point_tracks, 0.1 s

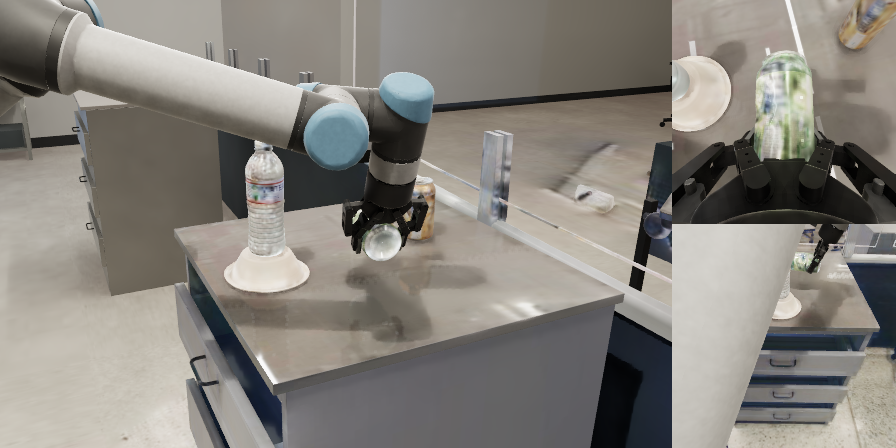R 71 33 1057, -10 74 67, 98 -6 21, 63. Camera 476, 0 -94 -35
0: (389.3, 187.8, 0.977)
1: (354.5, 245.1, 1.048)
2: (401.7, 241.8, 1.065)

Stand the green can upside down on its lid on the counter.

0: (389.9, 179.4, 0.972)
1: (355.8, 237.8, 1.043)
2: (403.1, 234.1, 1.060)
